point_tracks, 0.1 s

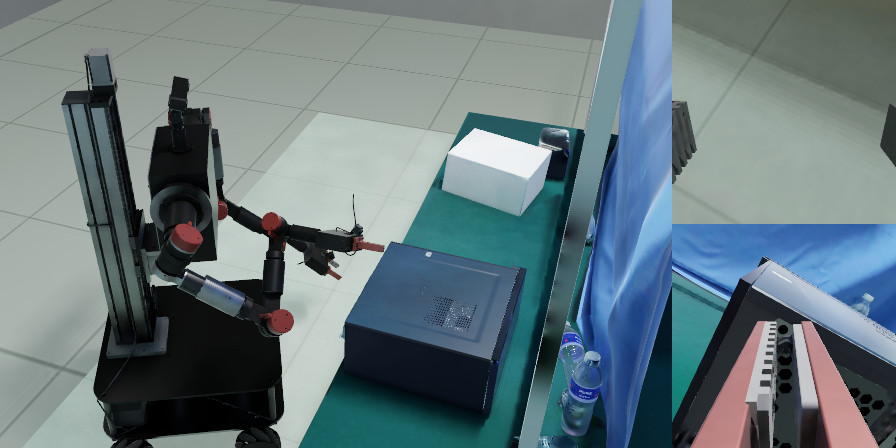R 116 65 2009, 93 17 -34, -35 3 -94, 6. L 3 184 2913, 72 53 45, 11 55 -83, 70. Base. Camera 1342, 0 -83 -56
0: (337.7, 240.3, 2.049)
1: (380.1, 247.7, 2.021)
2: (377.4, 248.3, 1.997)
10: (314.4, 255.3, 2.859)
11: (338.1, 277.8, 2.875)
12: (335.5, 264.1, 2.950)
base: (0.000, 0.000, 0.000)

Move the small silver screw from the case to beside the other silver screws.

0: (336.6, 239.6, 2.049)
1: (378.8, 247.0, 2.018)
2: (376.4, 247.5, 1.998)
10: (314.4, 255.3, 2.859)
11: (338.0, 277.8, 2.875)
12: (335.5, 264.1, 2.950)
base: (0.000, 0.000, -0.001)
